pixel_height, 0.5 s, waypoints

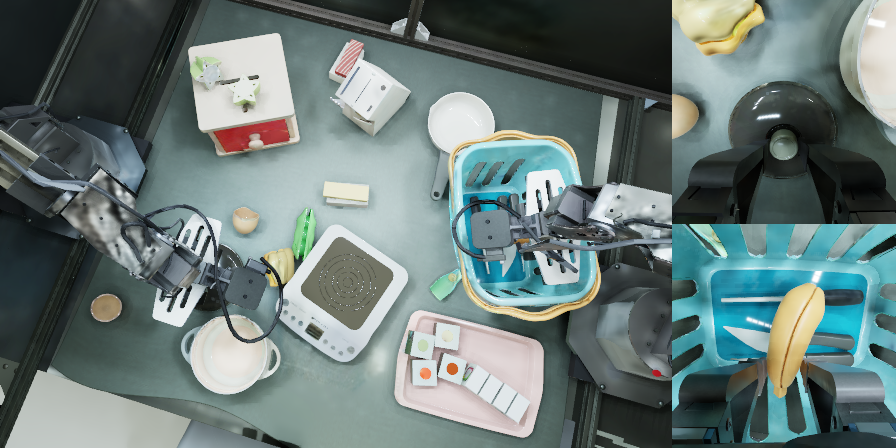R 295 653 137, 0 100 9, -8 -9 99, 25. L -203 685 77, 1 100 0, -30 0 -96, 25. Camera 719, 1 97 23, 100 -1 0

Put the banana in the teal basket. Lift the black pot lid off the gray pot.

R518237050500500500475 L206275033500500500475
